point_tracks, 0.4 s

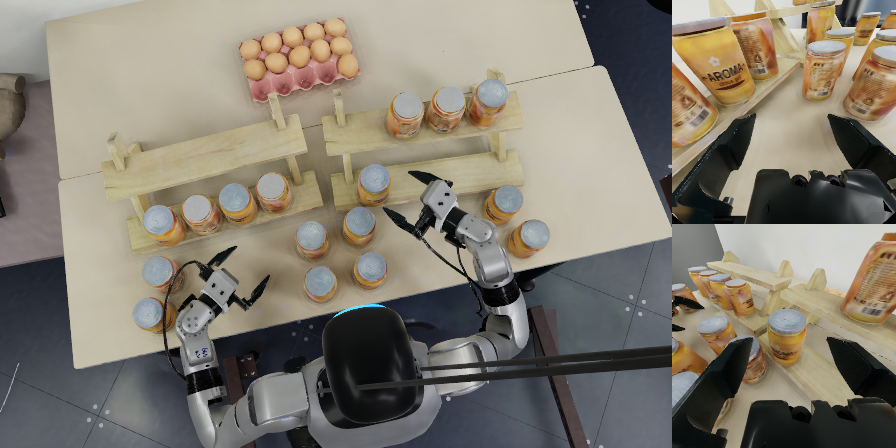R 121 -58 1175, -79 -47 40, 57 -80 20, 81. L -169 79 1230, 60 -65 47, 76 65 -6, 82. Camera 1270, 0 -24 -97
0: (457.1, 222.8, 1.127)
1: (386.0, 214.3, 1.165)
2: (416.2, 171.3, 1.185)
10: (206.1, 308.9, 1.174)
11: (268.7, 282.1, 1.227)
12: (229.5, 247.7, 1.233)

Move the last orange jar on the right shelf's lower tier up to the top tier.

0: (439.0, 216.3, 1.156)
1: (369.9, 208.7, 1.193)
2: (399.3, 166.5, 1.213)
10: (206.1, 308.9, 1.174)
11: (268.7, 282.1, 1.226)
12: (229.5, 247.7, 1.233)
